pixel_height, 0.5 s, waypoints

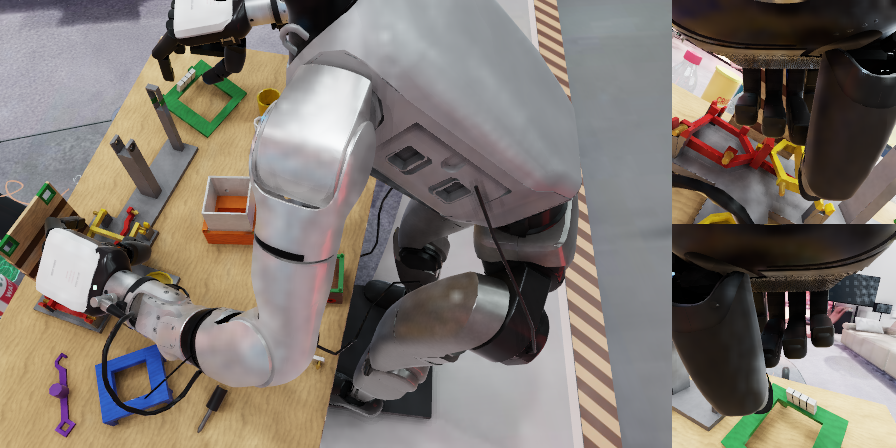R -242 597 619, -32 94 -9, -93 -34 -16, 46, tips 6 84 207, -10 180 199, -14 79 131, -32 79 122, -51 87 115. L -339 640 342, 7 50 86, 91 33 -26, 60, tips -52 -78 190, -71 -191 183, -50 -79 119, -66 -78 108, -83 -83 96. Camera 879, 0 87 49, 100 0 0

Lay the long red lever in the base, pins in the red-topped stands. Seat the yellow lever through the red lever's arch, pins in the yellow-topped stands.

R191077282500500500507t500500500i500499500 L111237219501501499508i500500500
